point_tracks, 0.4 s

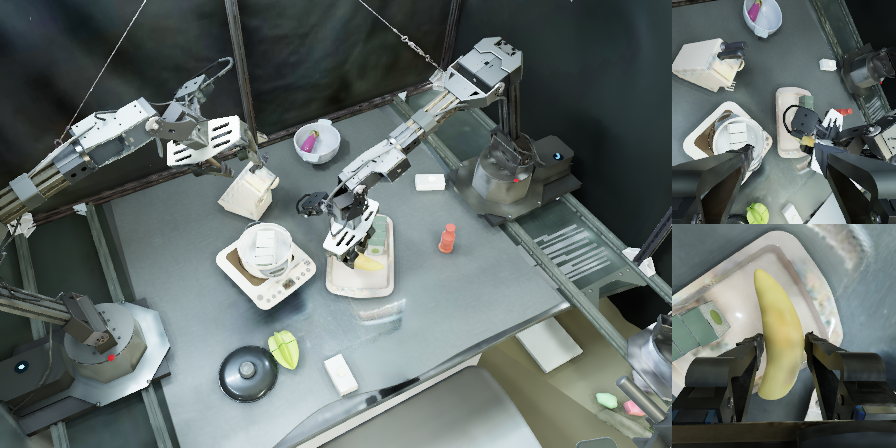R 41 71 1141, 4 65 76, -55 65 -53, 32. L -165 -104 965, 48 20 86, 87 -24 -43, 54. Camera 1005, 0 -63 -78
0: (355.2, 220.5, 1.050)
1: (362.3, 249.6, 1.155)
2: (349.1, 266.6, 1.127)
10: (195.3, 143.2, 0.862)
11: (259.5, 159.1, 0.949)
12: (226.3, 170.9, 0.981)

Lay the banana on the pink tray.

0: (355.3, 221.8, 1.053)
1: (358.9, 255.7, 1.150)
2: (353.9, 262.2, 1.139)
10: (195.2, 143.2, 0.862)
11: (259.6, 159.1, 0.949)
12: (226.3, 171.0, 0.981)
